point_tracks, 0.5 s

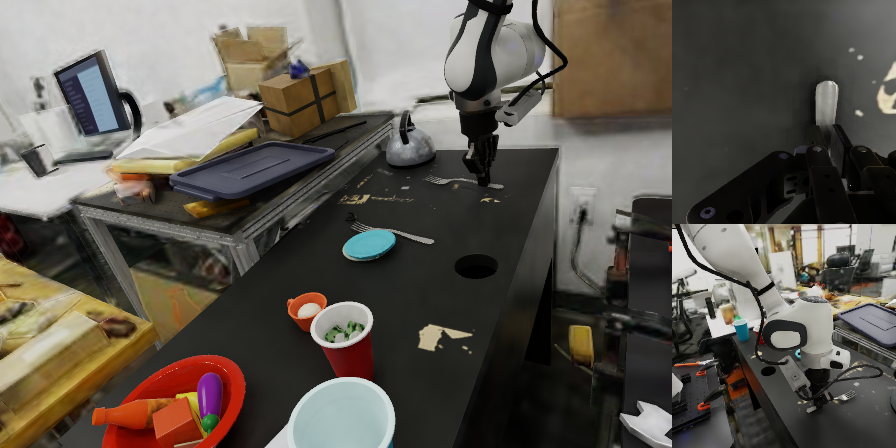R 330 -99 940, 24 85 46, -63 50 -59, 12. Camera 445, -22 -86 -46
0: (479.5, 128.0, 0.885)
1: (487.2, 176.5, 0.949)
2: (481.1, 182.7, 0.930)

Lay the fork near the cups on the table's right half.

0: (480.6, 130.3, 0.885)
1: (489.4, 176.9, 0.957)
2: (479.0, 187.5, 0.923)
